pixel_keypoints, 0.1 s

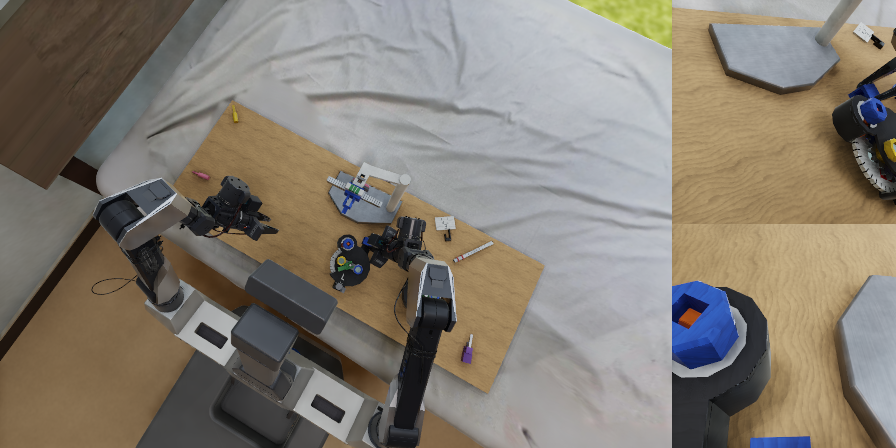R 97 54 1181, -54 -15 83, 43 -90 11, 22. L -180 3 1080, 64 15 75, 53 62 -58, 47. Camera 1229, 0 -23 -97

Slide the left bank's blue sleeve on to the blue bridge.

R576551479546534479549525476 L418499532458531509449507523
